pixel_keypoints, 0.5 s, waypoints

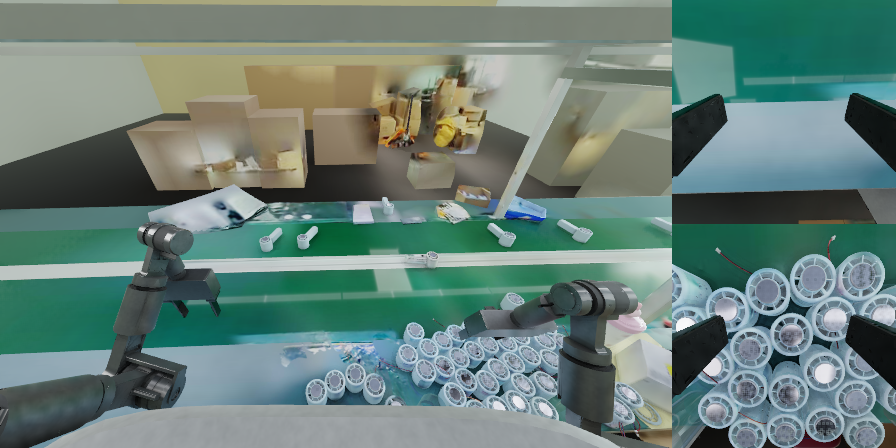R 420 325 667, -2 60 80, 100 1 2, 94. L -426 277 722, 1 81 59, 100 -2 1, 94. Base. Camera 783, 0 -81 -58

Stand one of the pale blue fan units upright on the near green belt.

R687669455642692444677683459 L351594500384630500348631500 B500500502
